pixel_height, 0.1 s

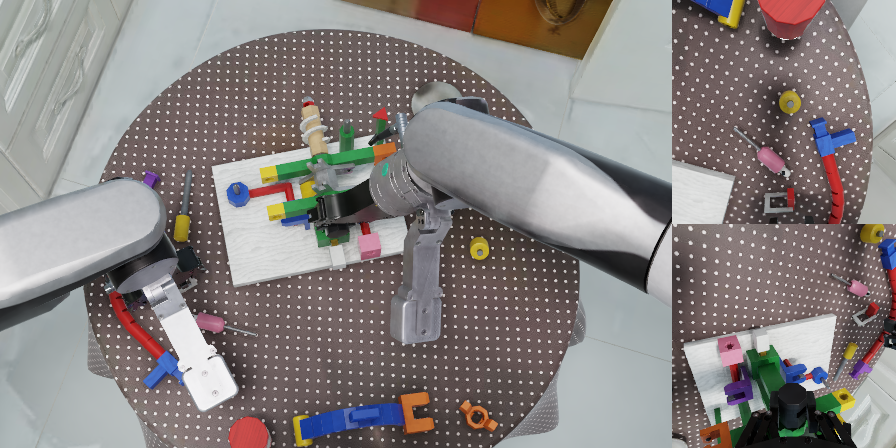R 1 948 326, -41 91 8, -90 -39 -20, 24. L -187 1004 266, -3 100 8, -86 1 -51, 26. Camera 1075, 0 95 32, 100 0 0

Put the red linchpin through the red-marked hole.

R337219127500500500476 L169292051499500501499
